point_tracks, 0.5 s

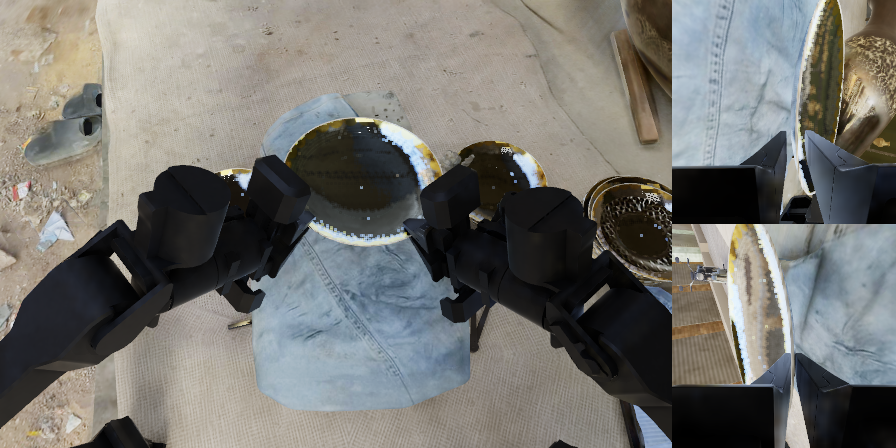R 92 4 542, -58 -35 74, 26 77 58, 2. L -38 -1 530, 62 -27 73, 38 -72 -59, 13. Camera 823, 1 -49 -87
0: (495.1, 269.7, 0.454)
1: (410.5, 220.1, 0.536)
2: (413.4, 233.9, 0.548)
10: (221.0, 256.0, 0.442)
11: (308.3, 213.0, 0.520)
12: (299.1, 232.9, 0.539)

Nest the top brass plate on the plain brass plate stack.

0: (501.3, 262.3, 0.437)
1: (413.3, 212.6, 0.520)
2: (416.1, 225.9, 0.531)
10: (199.4, 254.7, 0.411)
11: (295.6, 209.4, 0.490)
12: (285.9, 231.3, 0.510)
